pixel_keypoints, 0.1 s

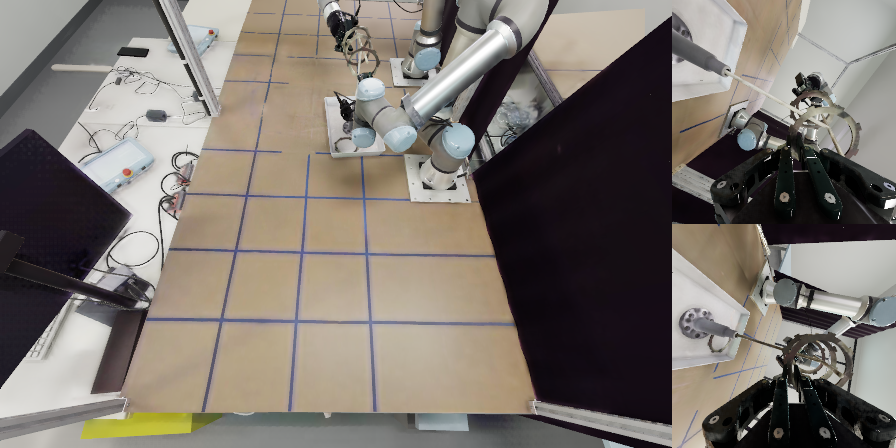R 52 -690 1052, 32 91 -27, 34 -38 -86, 13. L 122 -541 977, 11 -88 47, -47 -46 -75, 12. Camera 914, 3 -47 -88

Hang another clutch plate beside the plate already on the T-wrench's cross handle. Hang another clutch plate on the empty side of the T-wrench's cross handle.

R503214500512250495515242505 L530312511531277515533284506
